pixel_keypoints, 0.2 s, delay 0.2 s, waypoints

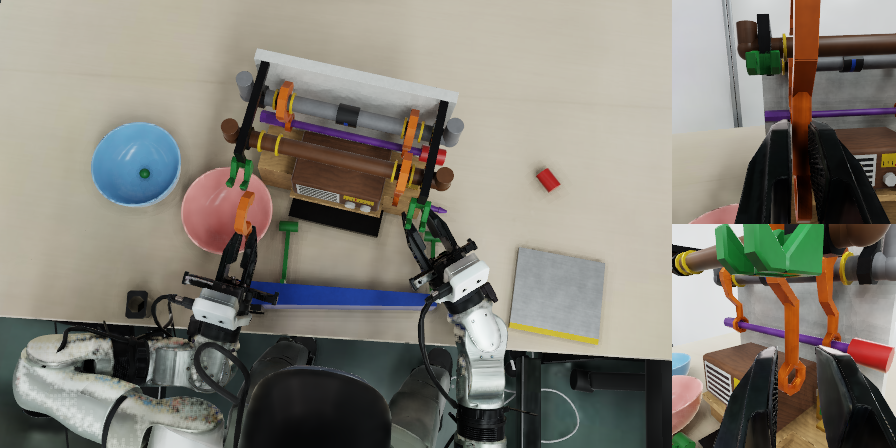R 99 -10 794, -49 -87 -5, 86 -49 13, 21. L -108 13 773, 27 -96 -7, 96 27 -4, 10. Camera 940, 0 -26 -97

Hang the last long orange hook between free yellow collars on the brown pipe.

R624611500565499501589477500 L403609511431474495416468496
